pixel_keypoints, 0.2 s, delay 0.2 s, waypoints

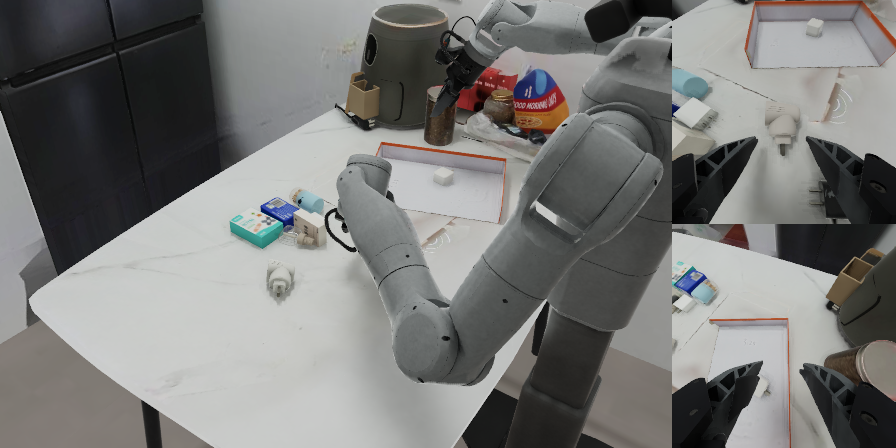R 245 -277 1477, -48 61 63, 29 -57 77, 52. L 85 26 1262, 16 33 93, 96 17 -22, 62. Camera 817, 0 -81 -59

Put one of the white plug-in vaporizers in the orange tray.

R632271500599339498604318502 L537497523553528524533523517
